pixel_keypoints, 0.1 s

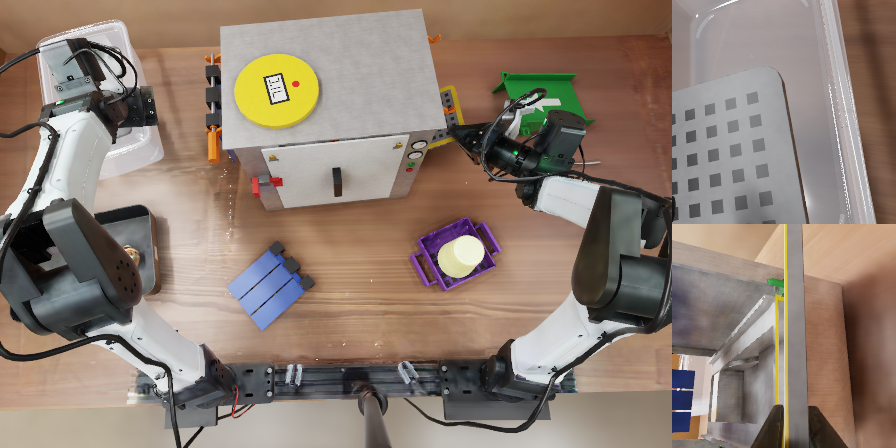R 236 -179 760, -71 -50 49, 43 23 87, 7. L -413 -226 736, -34 -34 88, 94 -13 31, 92. Camera 783, -1 -30 -96

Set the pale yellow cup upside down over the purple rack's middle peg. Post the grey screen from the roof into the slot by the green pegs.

R677402500618360504621367496 L264321494304310492240314489
